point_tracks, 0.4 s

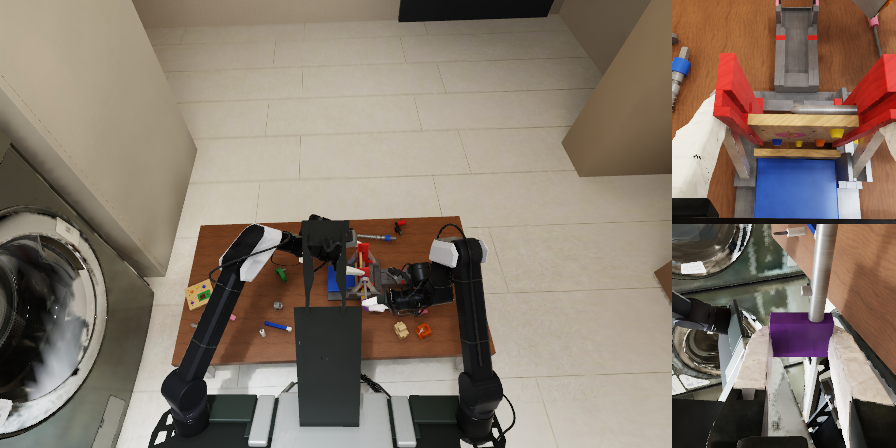R 95 238 1101, -95 20 25, 32 53 78, 33. L 73 106 1162, 89 25 37, 1 82 -57, 92. Camera 1455, -2 -57 -82
0: (409.2, 299.2, 1.071)
1: (366.0, 302.0, 1.080)
2: (370.5, 308.6, 1.121)
10: (324.6, 249.5, 1.117)
11: (360.5, 274.5, 1.130)
12: (358.9, 242.8, 1.194)

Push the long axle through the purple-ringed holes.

0: (409.4, 296.8, 1.098)
1: (368.2, 298.7, 1.105)
2: (368.8, 301.3, 1.121)
10: (324.9, 249.9, 1.117)
11: (360.4, 269.1, 1.141)
12: (359.5, 249.1, 1.182)
